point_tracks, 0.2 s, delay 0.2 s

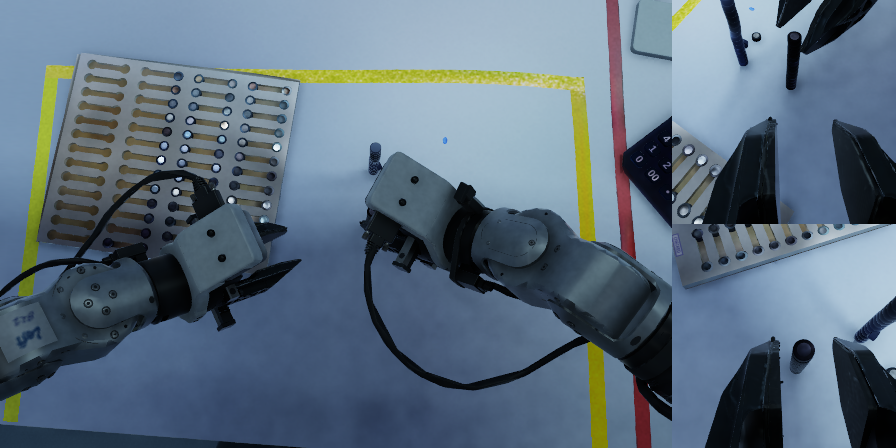R 38 -11 625, -62 -20 76, 47 -87 16, 25. L -47 22 595, 76 -24 61, 43 88 -19, 25. Camera 689, -3 -19 -98
0: (480.3, 240.5, 0.534)
1: (366.5, 233.1, 0.621)
2: (389.0, 191.3, 0.629)
10: (156.5, 290.2, 0.522)
11: (293.3, 271.9, 0.591)
12: (271.5, 225.9, 0.599)

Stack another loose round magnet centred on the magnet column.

0: (517.3, 254.8, 0.534)
1: (398.0, 245.5, 0.621)
2: (420.6, 202.6, 0.628)
10: (156.5, 290.4, 0.522)
11: (293.2, 272.0, 0.591)
12: (271.6, 226.2, 0.599)
